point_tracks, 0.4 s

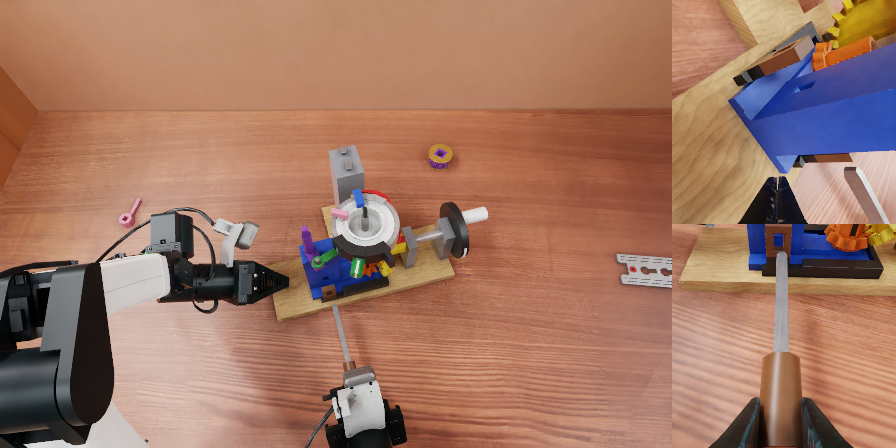R 27 238 670, -16 -49 86, 97 -24 4, 19. L -92 94 753, 87 4 49, 49 -4 -87, 0. Camera 754, -6 -49 -87
0: (373.0, 461.1, 0.567)
1: (341.5, 388.4, 0.669)
2: (366.9, 381.6, 0.671)
10: (207.7, 282.2, 0.694)
11: (282.9, 280.9, 0.744)
12: (278.2, 280.1, 0.762)

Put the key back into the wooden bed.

0: (371.6, 456.1, 0.568)
1: (345.2, 382.3, 0.669)
2: (358.3, 378.9, 0.671)
10: (207.8, 282.3, 0.694)
11: (282.9, 281.0, 0.745)
12: (278.2, 280.2, 0.762)
